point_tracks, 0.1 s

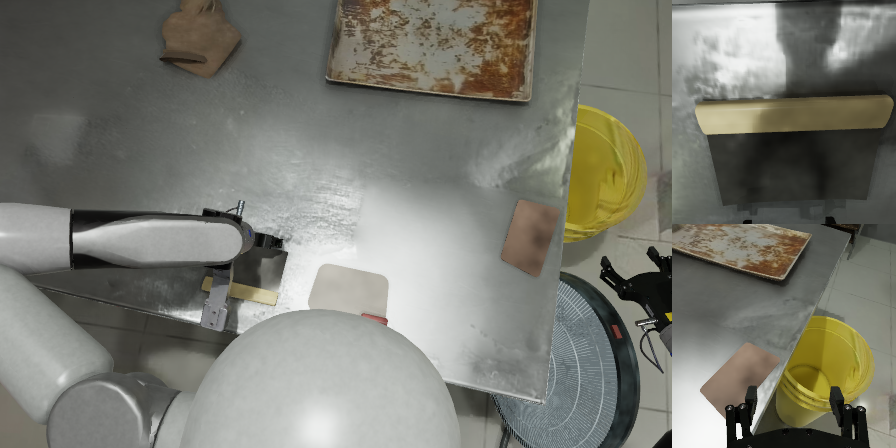R 486 61 843, -11 -69 72, 97 -21 -6, 69. L -158 26 1005, 6 3 100, -97 -22 7, 69. Camera 1009, 0 -27 -96
0: (672.8, 320.8, 0.757)
1: (603.4, 266.6, 0.846)
2: (658.2, 255.2, 0.840)
10: (240.8, 237.2, 0.885)
11: (234.0, 232.3, 1.008)
12: (277.8, 242.5, 1.002)

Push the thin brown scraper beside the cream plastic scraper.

0: (667.5, 291.0, 0.766)
1: (598.1, 254.0, 0.874)
2: (651.5, 238.7, 0.863)
10: (222.9, 222.0, 0.856)
11: (217.1, 222.4, 0.978)
12: (262.2, 232.6, 0.972)
